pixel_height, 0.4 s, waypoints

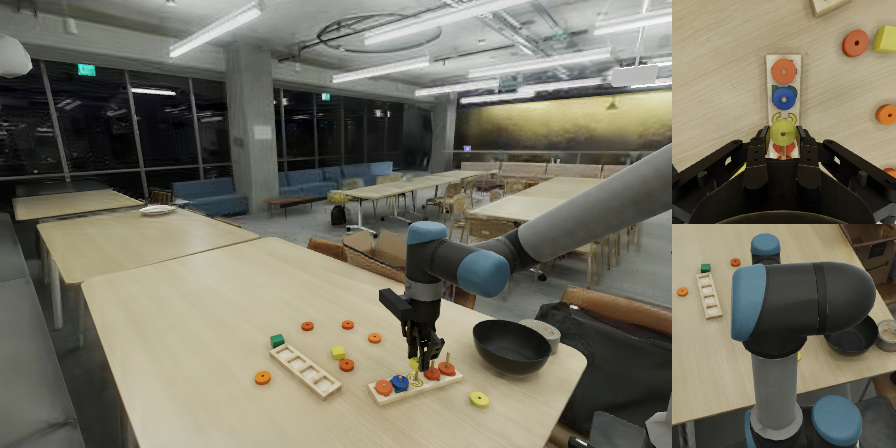R 174 467 622, -1 100 1, -34 -1 94, 34. Camera 539, 0 25 97, 100 1 0

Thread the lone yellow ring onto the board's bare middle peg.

R418360066499500499466
